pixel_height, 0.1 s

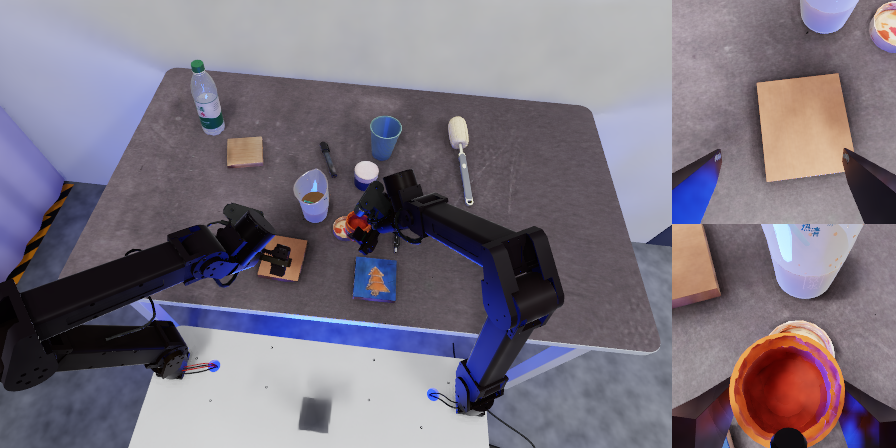R 73 813 496, -55 78 30, 48 -1 88, 60. L -141 764 404, 16 83 54, 96 0 -29, 79. Camera 879, 2 85 53, 100 -3 0

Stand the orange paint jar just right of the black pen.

R373226064499504501459 L261250115500500500501
